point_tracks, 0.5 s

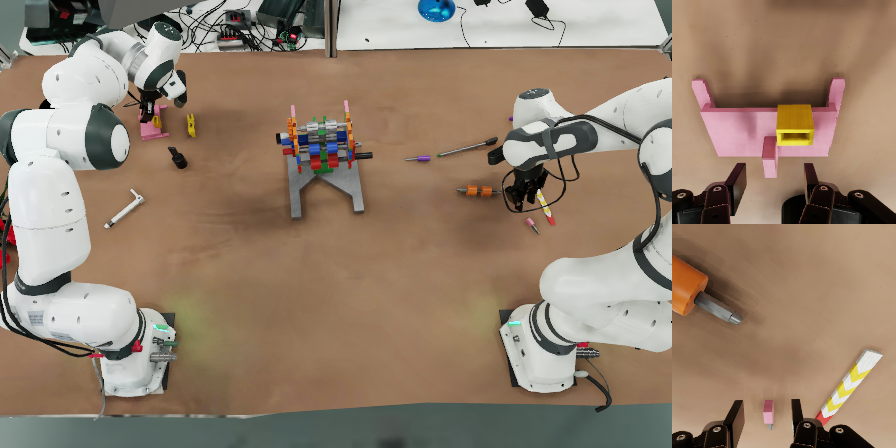R 553 -60 1249, 22 72 66, 85 -47 23, 43. L -613 -352 1360, -50 43 75, 20 90 -39, 47. Camera 1172, 0 -39 -92
0: (528.0, 170.6, 1.170)
1: (516.9, 208.6, 1.241)
2: (532.9, 198.6, 1.256)
10: (150.2, 88.1, 1.270)
11: (144.0, 121.9, 1.348)
12: (143.4, 105.1, 1.373)

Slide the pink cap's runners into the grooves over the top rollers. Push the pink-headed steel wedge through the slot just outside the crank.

0: (541.6, 189.5, 1.150)
1: (523.1, 221.2, 1.240)
2: (539.3, 211.0, 1.252)
10: (150.0, 92.2, 1.292)
11: (144.3, 125.4, 1.370)
12: (143.4, 108.7, 1.395)
